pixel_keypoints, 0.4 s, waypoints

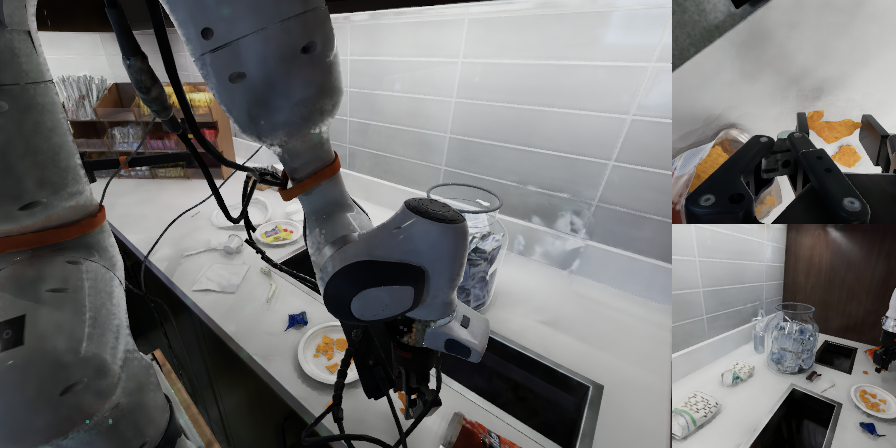R 112 284 534, 1 88 48, -23 -46 85, 44. Camera 550, -1 -88 -48

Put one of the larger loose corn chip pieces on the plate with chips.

R525632617535726616511689596
